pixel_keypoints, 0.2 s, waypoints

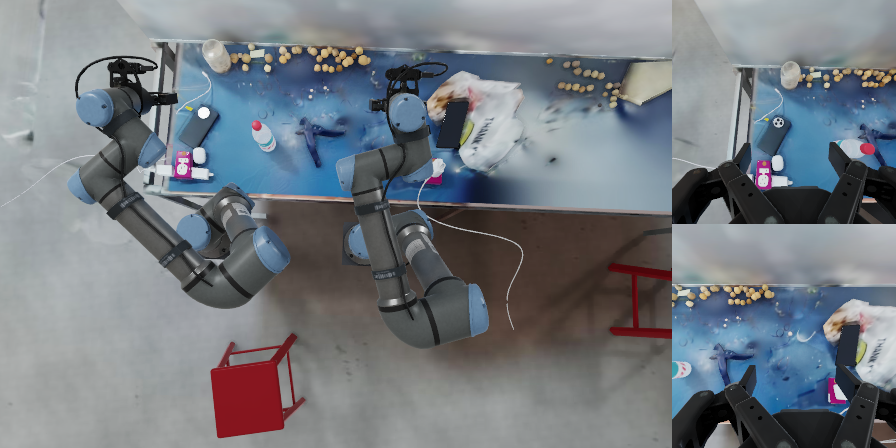R 168 -340 1166, 4 -34 94, 100 4 -3, 88. L -503 -363 1171, 5 -38 92, 100 3 -5, 88. Camera 1540, -2 -11 -99

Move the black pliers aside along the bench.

R559323509537319508574320509
